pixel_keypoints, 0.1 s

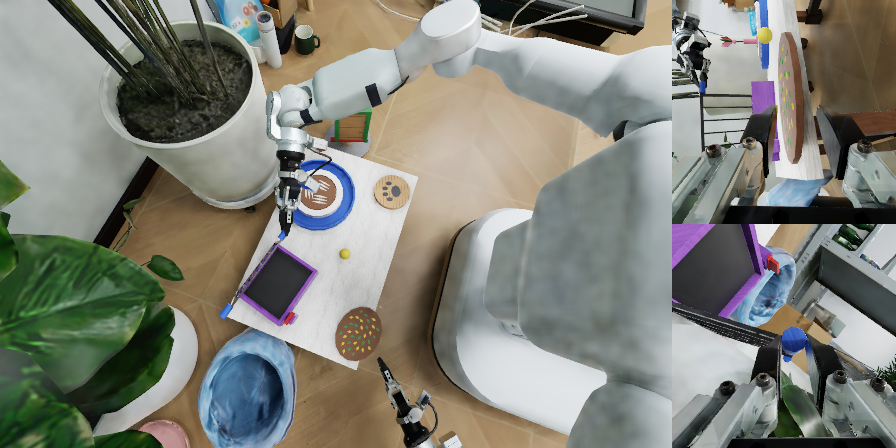R -124 18 683, -8 99 7, 51 11 -85, 17. L 122 374 760, -41 -81 42, 7 43 90, 29. Camera 1068, 0 -29 -96

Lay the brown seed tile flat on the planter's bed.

R453438501448511490451512511 L564770508542699502543699512
